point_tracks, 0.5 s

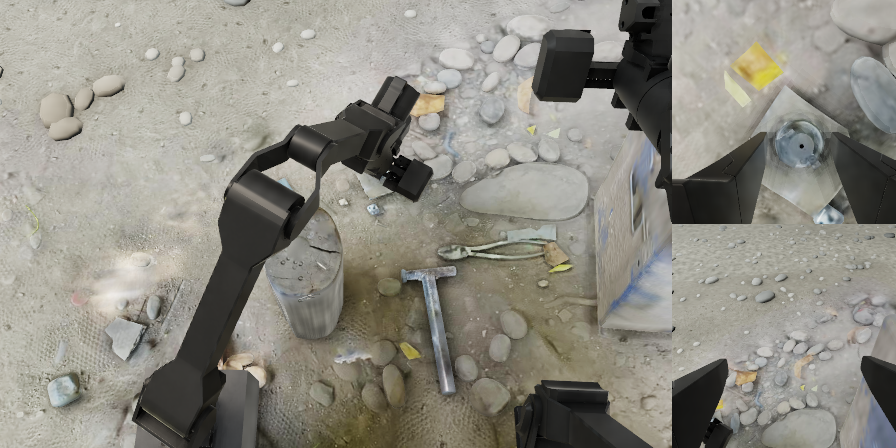R 283 -183 603, 6 -61 79, 100 5 -3, 86. L 77 -96 1056, 16 12 98, 85 49 -20, 40. Camera 881, -1 -36 -93
0: (662.3, 94.9, 0.508)
1: (564.5, 40.0, 0.605)
2: (671.4, 43.8, 0.601)
10: (372.6, 153.9, 0.938)
11: (394.5, 177.8, 1.050)
12: (365.0, 161.8, 1.062)

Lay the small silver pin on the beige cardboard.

0: (662.3, 95.1, 0.508)
1: (564.5, 40.1, 0.605)
2: (671.6, 43.8, 0.601)
10: (369.4, 152.5, 0.915)
11: (396.0, 170.9, 1.026)
12: (365.5, 154.5, 1.038)
